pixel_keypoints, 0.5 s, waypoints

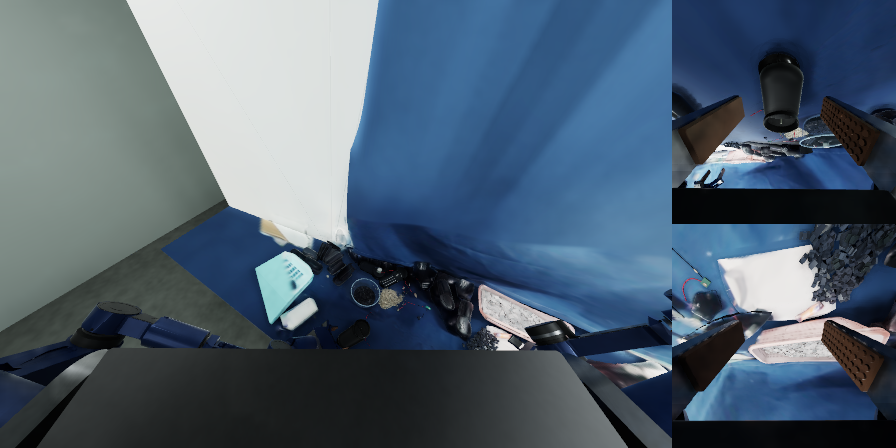R 667 449 646, 49 41 77, -58 -50 64, 74. L 20 437 716, 48 39 78, -49 -62 61, 74. Base. Camera 896, 1 -71 -71

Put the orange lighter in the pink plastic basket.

R701701512710714506673673515 L489676500498651505513692495 B500500500
